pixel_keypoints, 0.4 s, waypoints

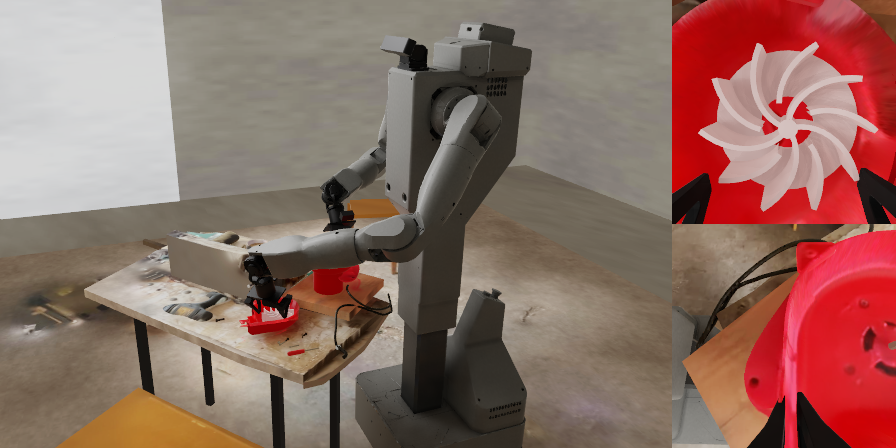R 32 87 2057, 23 92 -33, -94 11 -34, 7. L -199 276 1880, 13 79 60, 91 15 -38, 89. Camera 949, 0 -94 -34

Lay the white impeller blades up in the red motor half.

R501490500512537499507539501 L430591503454638501422627504
